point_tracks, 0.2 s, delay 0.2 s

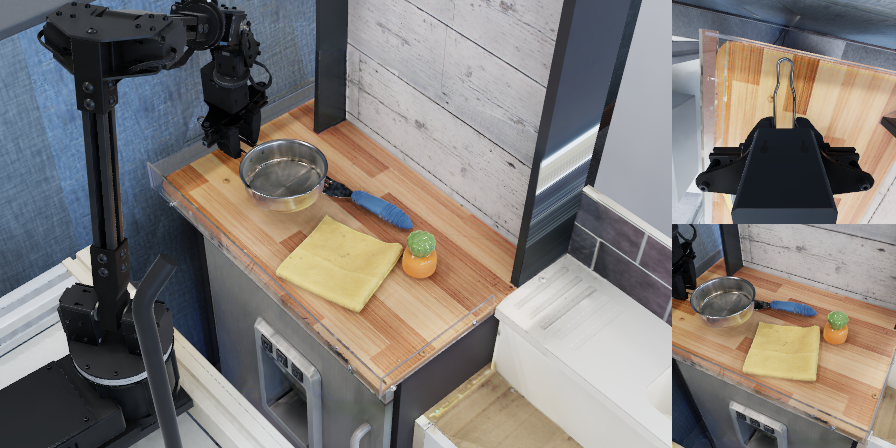R -114 -99 1142, 0 69 73, 62 -57 54, 20. Camera 816, 0 -69 -72
0: (230.2, 56.7, 1.054)
1: (227.0, 148.7, 1.131)
2: (249.9, 130.9, 1.152)

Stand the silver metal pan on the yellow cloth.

0: (276.5, 96.8, 1.001)
1: (272.8, 187.3, 1.081)
2: (290.2, 173.3, 1.096)
